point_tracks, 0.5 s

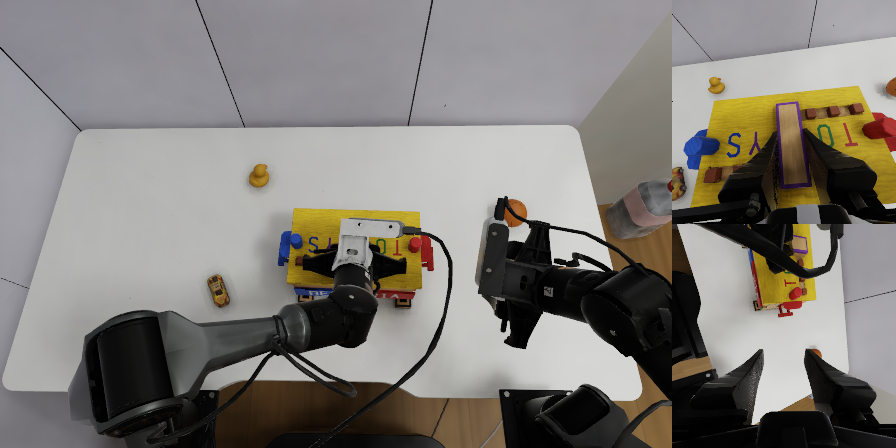R 232 77 627, -21 -1 98, 21 -98 4, 55. L 34 38 755, 7 -35 93, 100 3 -7, 31. Camera 854, -4 -40 -92
0: (553.2, 289.7, 0.510)
1: (490.1, 302.3, 0.626)
2: (500.2, 251.7, 0.629)
10: (353.0, 277.8, 0.643)
11: (370.0, 246.0, 0.753)
12: (340.8, 245.2, 0.756)

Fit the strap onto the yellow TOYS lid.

0: (553.3, 289.8, 0.510)
1: (490.1, 302.6, 0.625)
2: (500.2, 251.6, 0.629)
10: (352.8, 278.4, 0.645)
11: (376.5, 246.9, 0.754)
12: (333.4, 245.2, 0.759)
